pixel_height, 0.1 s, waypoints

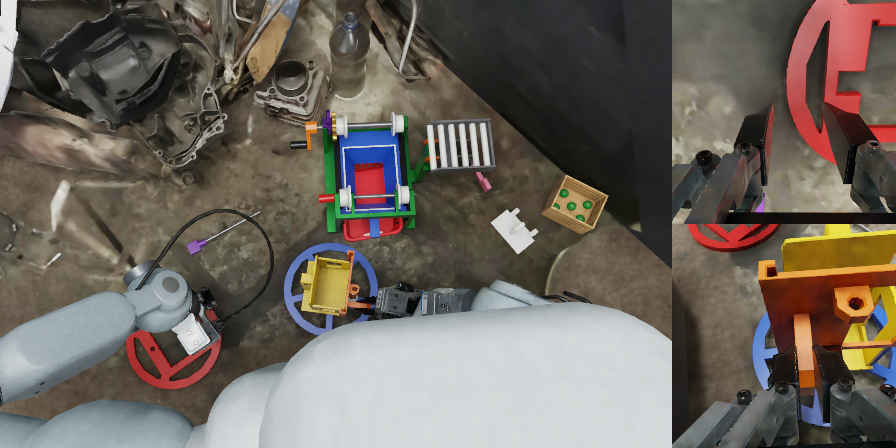R 44 1031 71, -71 70 10, 14 0 99, 10. L -271 1127 65, 0 100 0, -81 0 -58, 32. Camera 1194, 0 98 22, 100 0 0

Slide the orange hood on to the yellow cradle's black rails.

R359306155500500500490 L204312067500500500499
